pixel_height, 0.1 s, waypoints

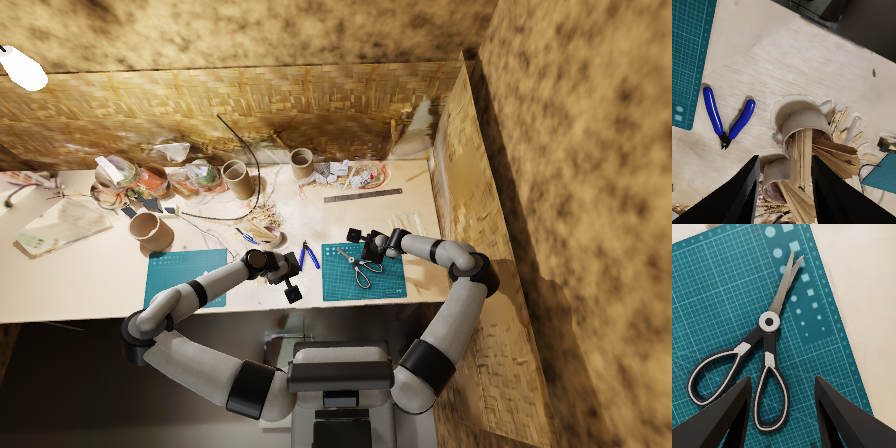R 84 1159 425, -37 92 11, 30 1 95, 41. L -181 1076 324, -4 99 9, -90 1 -44, 34. Camera 1251, -2 91 42, 100 2 0

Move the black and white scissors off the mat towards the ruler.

R366256072501498501502 L284275176499499500499
